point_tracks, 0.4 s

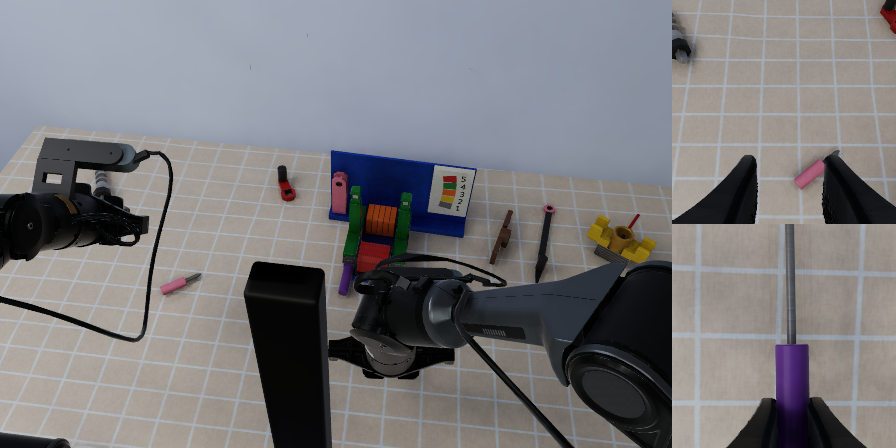R 70 179 799, 9 44 90, 99 1 -11, 14. L -273 -11 766, 9 -6 99, 99 9 -8, 27. Camera 766, 0 -67 -74
0: (390.2, 339.7, 0.692)
1: (378.3, 365.1, 0.801)
2: (405.2, 366.0, 0.798)
10: (58.3, 220.6, 0.647)
11: (129.1, 216.8, 0.764)
12: (91.6, 213.2, 0.768)

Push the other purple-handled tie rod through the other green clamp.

0: (381.1, 348.1, 0.725)
1: (373.8, 365.2, 0.837)
2: (388.8, 367.8, 0.834)
10: (58.3, 220.6, 0.647)
11: (129.5, 216.8, 0.764)
12: (91.2, 213.1, 0.768)
